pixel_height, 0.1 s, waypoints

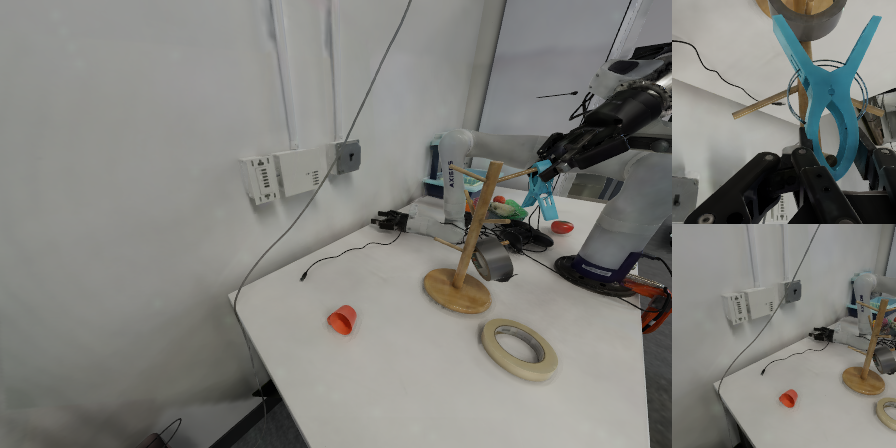R 410 127 435, -72 70 4, -8 -2 -100, 33. Camera 454, -3 45 89, 100 6 0

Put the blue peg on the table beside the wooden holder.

R552163346501499501467
